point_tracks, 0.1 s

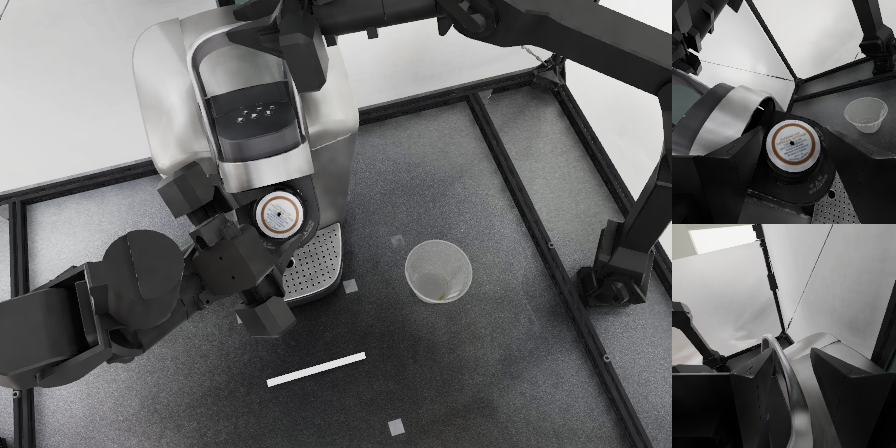R -94 -201 544, -97 10 23, 6 -79 61, 34. L -62 -7 578, 64 -51 58, 49 85 20, 56. Camera 813, 0 -43 -90
0: (359.2, 0.9, 0.516)
1: (237.8, 39.9, 0.528)
2: (246.8, 9.6, 0.561)
10: (188.2, 281.4, 0.508)
11: (296.1, 247.7, 0.585)
12: (259.5, 186.9, 0.570)

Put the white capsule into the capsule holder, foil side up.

0: (359.2, 0.9, 0.516)
1: (237.7, 40.1, 0.528)
2: (246.8, 9.5, 0.561)
10: (183.5, 283.5, 0.505)
11: (293.8, 251.0, 0.581)
12: (256.8, 188.2, 0.566)
